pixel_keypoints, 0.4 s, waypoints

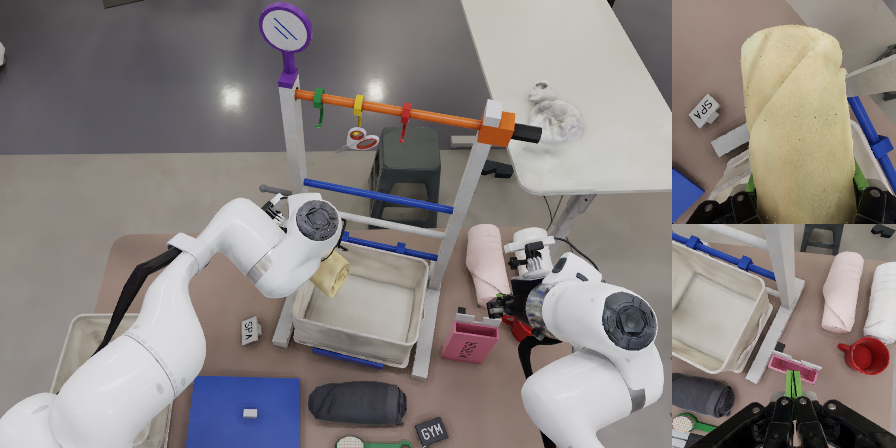R 311 143 961, -13 6 99, 97 -19 14, 0. L -71 66 1134, -14 20 97, 59 -77 25, 70. Camera 1233, 0 -55 -84

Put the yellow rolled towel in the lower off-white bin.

R698623500660615500670612500 L541555499528541492523574505
